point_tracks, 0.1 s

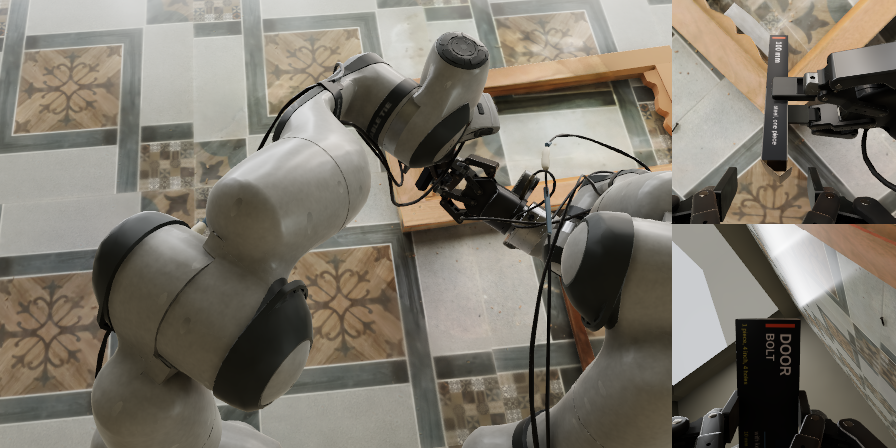R 198 -105 1123, -80 -56 23, -36 75 56, 49. L 157 -85 1063, -1 39 92, 80 55 -23, 62. Camera 1192, 1 -39 -92
0: (492.7, 203.4, 1.096)
1: (447.4, 154.7, 1.104)
2: (430.9, 183.5, 1.143)
10: (432.7, 143.5, 0.952)
11: (441.2, 189.5, 1.053)
12: (403.6, 165.6, 1.072)

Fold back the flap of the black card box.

10: (431.5, 143.3, 0.951)
11: (440.1, 189.6, 1.052)
12: (402.3, 165.5, 1.070)
